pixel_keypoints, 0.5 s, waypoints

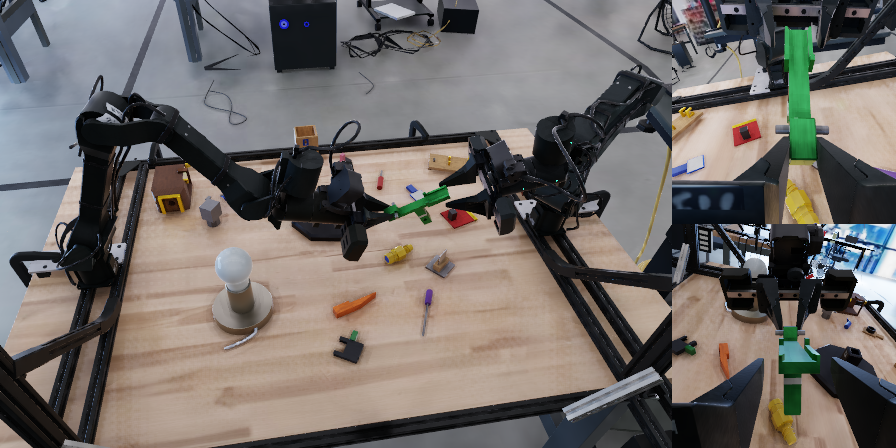R 202 -54 837, -96 24 13, -13 -82 56, 42. L 91 -21 859, 95 6 31, 13 81 -57, 16. Camera 726, 0 -73 -69

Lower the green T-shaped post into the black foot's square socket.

R699423494636471493625428497 L487476500550490505548477495
